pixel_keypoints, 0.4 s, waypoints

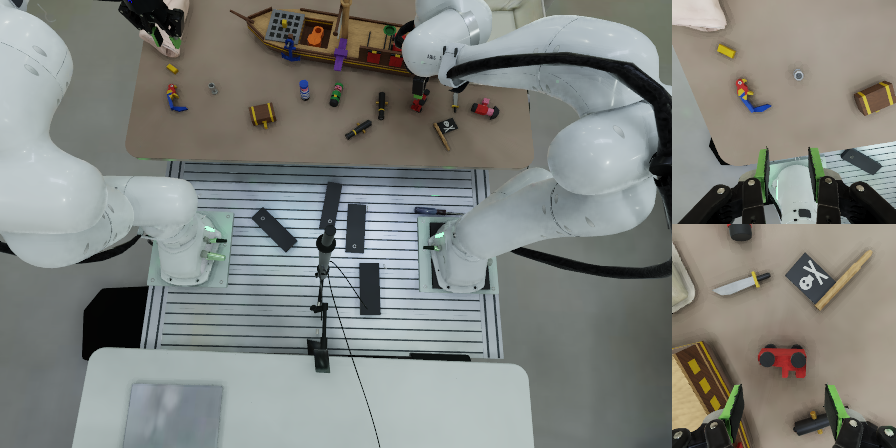R 245 -388 1035, 15 29 94, -39 89 -21, 75. L -397 -434 881, -1 25 97, 98 19 -4, 38. Camera 1003, 1 -25 -97

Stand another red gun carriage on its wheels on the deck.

R591257532593285528583320529 L308163500345230500322223500
